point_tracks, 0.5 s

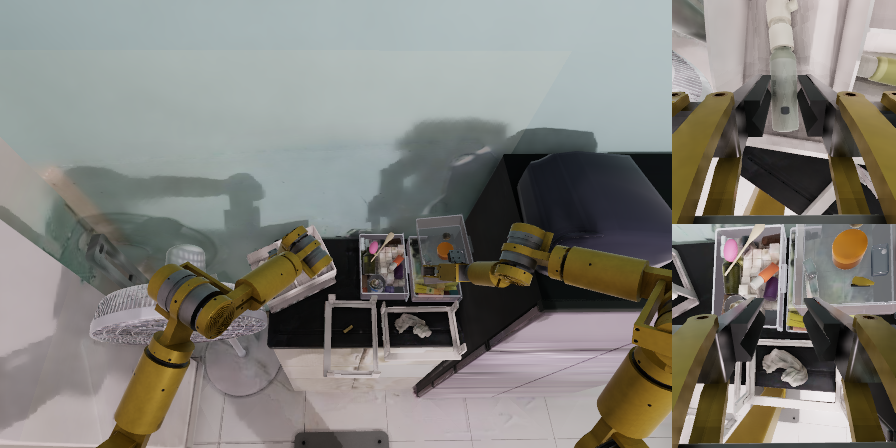R 266 129 1129, -17 9 98, 99 4 16, 34. L -181 162 1245, -24 35 90, 81 -44 39, 23. Camera 1273, 1 -50 -87
0: (452.4, 272.0, 1.011)
1: (423.6, 270.8, 1.124)
2: (442.2, 271.2, 1.133)
10: (280.9, 267.4, 1.137)
11: (282.2, 274.2, 1.253)
12: (269.8, 281.2, 1.237)

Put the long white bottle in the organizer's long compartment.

0: (452.4, 272.0, 1.011)
1: (423.5, 270.9, 1.124)
2: (442.2, 271.2, 1.133)
10: (281.1, 268.7, 1.140)
11: (280.9, 276.1, 1.255)
12: (271.3, 281.6, 1.241)
